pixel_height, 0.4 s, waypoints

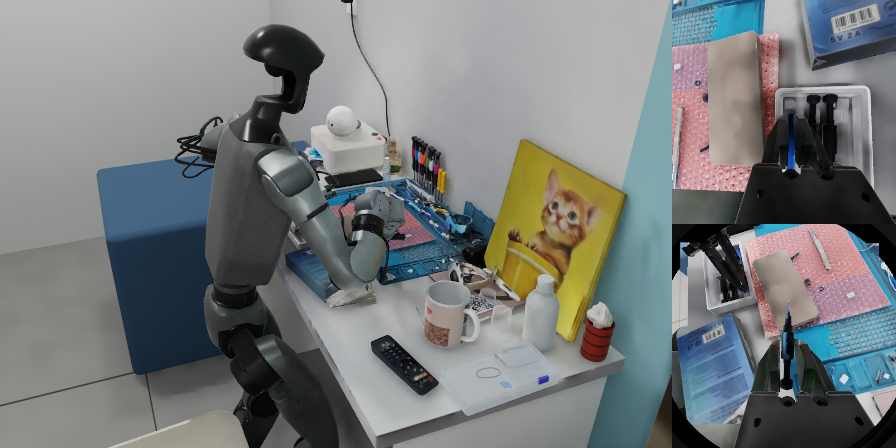R 77 676 1142, -16 72 67, 99 11 12, 14. L -28 722 1258, 36 81 -46, -91 20 -37, 6. Camera 739, 0 49 87, 100 0 0

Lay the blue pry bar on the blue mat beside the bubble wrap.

R371240064500500500486 L323232016501500501494
